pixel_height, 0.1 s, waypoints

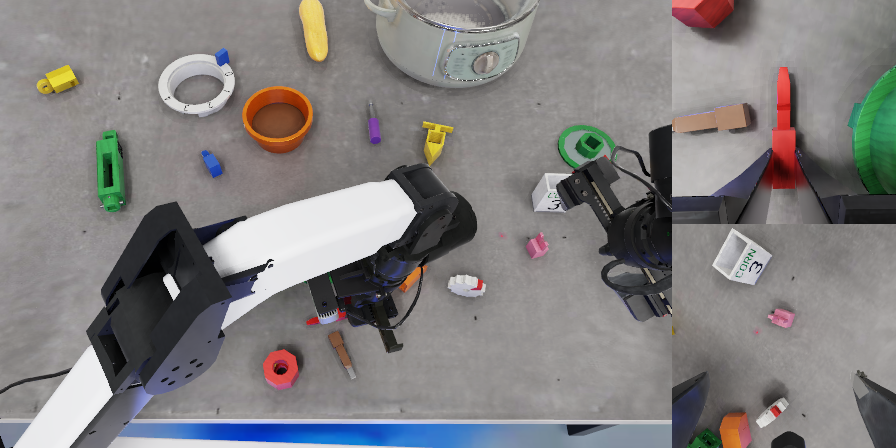R 289 550 268, -1 92 40, 51 35 -78, 88. L 29 686 238, -25 97 -7, -30 -1 95, 13. Camera 706, 1 89 46, 100 -2 0

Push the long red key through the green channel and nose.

R588240160502498503501 L347300049499510498487
